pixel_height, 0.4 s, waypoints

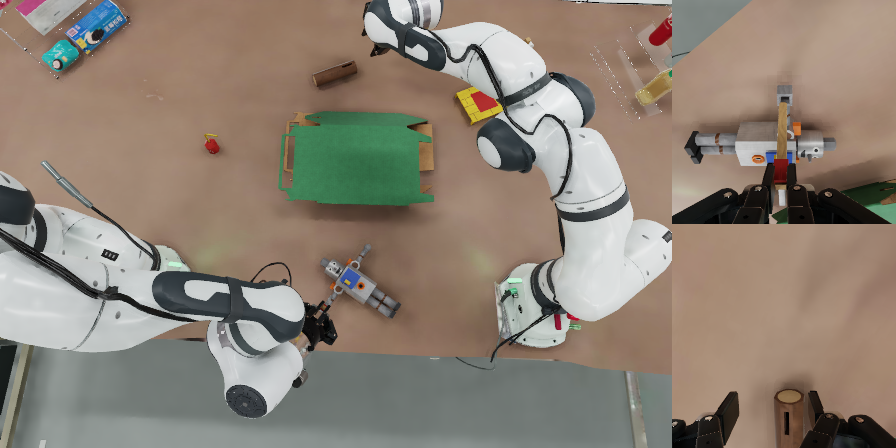R 112 1001 839, -17 97 15, 38 21 -90, 64. L -23 963 53, 32 83 46, -83 0 56, 13. Camera 1114, 1 96 26, 100 -1 0

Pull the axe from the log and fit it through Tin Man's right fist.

R370043113500500500501 L323309143501501500487
